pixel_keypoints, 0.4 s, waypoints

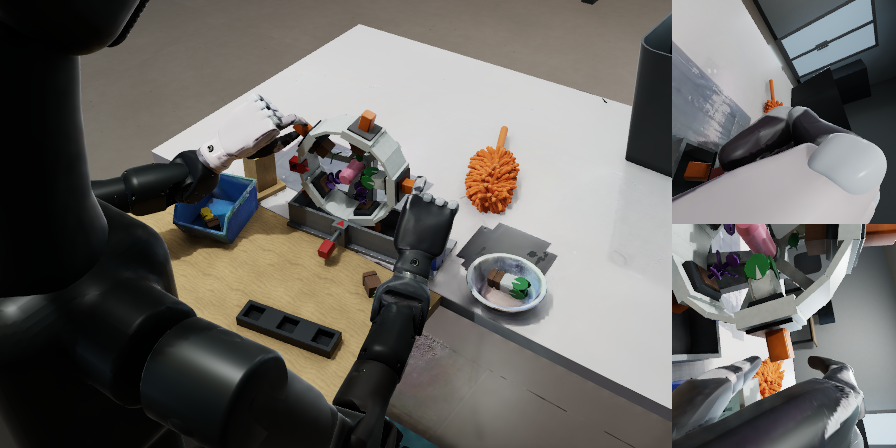R 134 -51 1094, 0 -53 85, 23 -83 -51, 41, tips -14 84 169, -12 137 176, -20 99 121, -39 101 117, -57 106 111. L -58 -165 1159, 87 -11 49, 38 -50 -78, 18, tips 8 103 163, 7 144 175, 24 114 117, 31 107 108, 55 106 110. Camera 834, -2 -76 -65

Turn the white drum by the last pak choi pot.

R585505515572473514583422513t500501500i500499500 L402362499469353505465363493t500500500i500499500l500500500
